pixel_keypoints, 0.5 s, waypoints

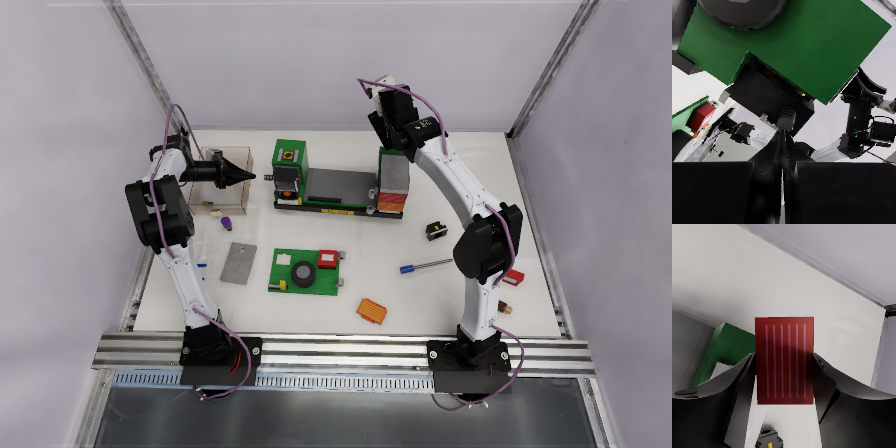R 164 -240 945, 5 -43 90, 86 -45 -26, 46. L -240 -138 1019, 89 -8 45, 13 -89 -43, 0. Camera 956, -1 -50 -87

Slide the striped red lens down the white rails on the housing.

R501447503497413483499403489 L370428500415421500415431500
